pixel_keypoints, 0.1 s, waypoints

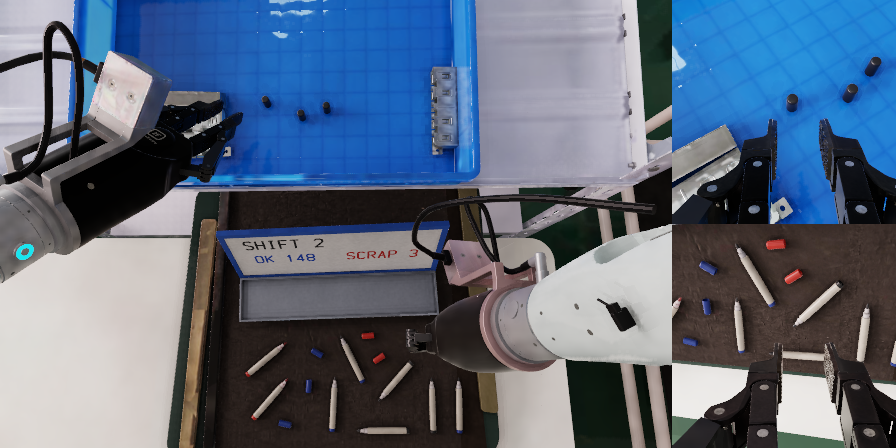R 122 171 581, -17 34 92, 98 9 15, 24. L -134 -134 508, 41 -55 73, 85 52 -9, 24. Camera 871, -5 -22 -97

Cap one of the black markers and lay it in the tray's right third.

R627681519574690515604692515 L321399513406350510380325510
